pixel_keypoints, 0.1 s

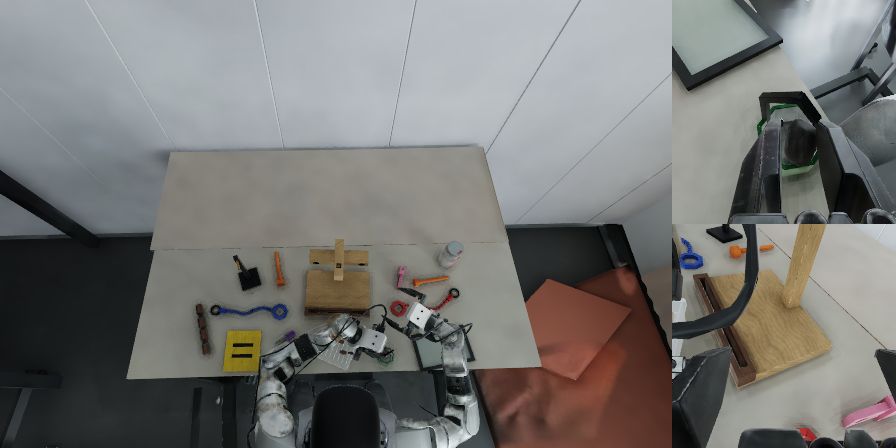R 158 219 977, -75 -34 56, 52 -84 18, 82. L 133 364 997, 74 58 35, -43 80 -41, 15. Camera 1104, 1 -44 -90

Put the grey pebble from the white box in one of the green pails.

R597652500549642501565597499 L517664500546700502549688497
